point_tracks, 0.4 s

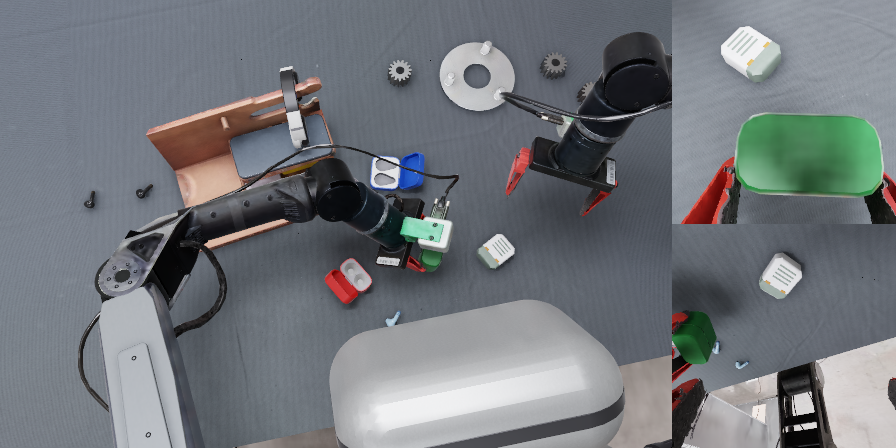R 295 -33 854, -12 57 81, 96 29 -6, 98. L 141 40 963, 64 38 67, -30 92 -24, 58. Camera 1024, 0 -25 -97
0: (585.0, 142.5, 0.757)
1: (505.6, 188.6, 0.858)
2: (587.8, 212.7, 0.851)
10: (380.4, 220.6, 0.882)
11: (418.7, 272.8, 0.953)
12: (431.6, 226.7, 0.972)

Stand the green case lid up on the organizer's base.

0: (585.1, 142.4, 0.757)
1: (505.4, 188.3, 0.858)
2: (588.1, 212.6, 0.851)
10: (377.9, 218.1, 0.880)
11: (419.8, 257.2, 0.957)
12: (425.7, 235.3, 0.966)
